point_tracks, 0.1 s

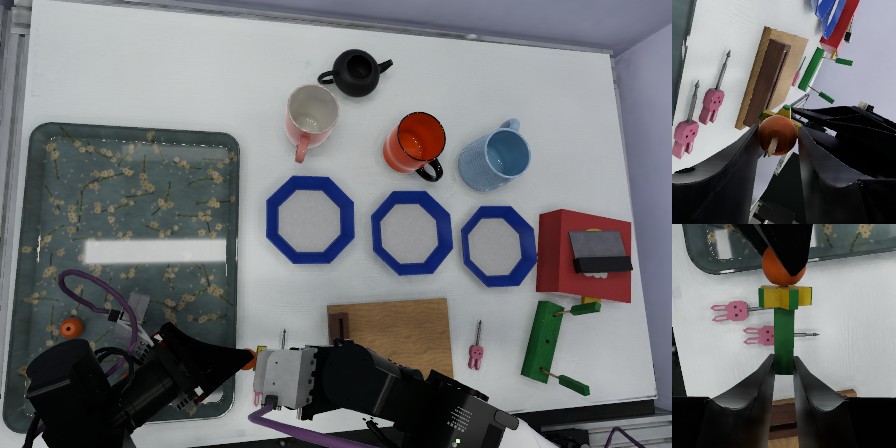R -54 193 585, -81 2 59, 11 -98 18, 13. L -133 179 571, 61 -41 67, 47 -49 -73, 28. Camera 708, 21 -15 -97
0: (371.5, 381.1, 0.514)
1: (295.5, 376.3, 0.582)
2: (298.5, 351.5, 0.588)
10: (157.6, 421.0, 0.490)
11: (242.8, 351.8, 0.554)
12: (232.1, 361.1, 0.589)

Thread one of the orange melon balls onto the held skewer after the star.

0: (369.5, 380.1, 0.518)
1: (296.8, 368.9, 0.590)
2: (298.6, 354.1, 0.593)
10: (156.7, 420.0, 0.491)
11: (240.1, 351.5, 0.559)
12: (231.8, 358.4, 0.585)
